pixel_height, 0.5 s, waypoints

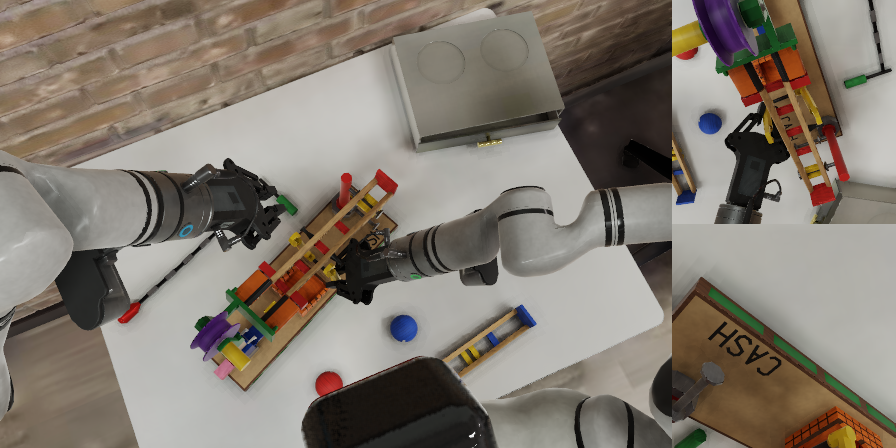R -2 901 176, -61 79 -2, 4 1 -100, 11. L -70 644 207, 41 86 30, -47 -8 88, 15. Camera 990, 0 96 27, 100 0 0

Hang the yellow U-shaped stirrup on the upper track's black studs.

R332277084503500508489 L269203346500500500499
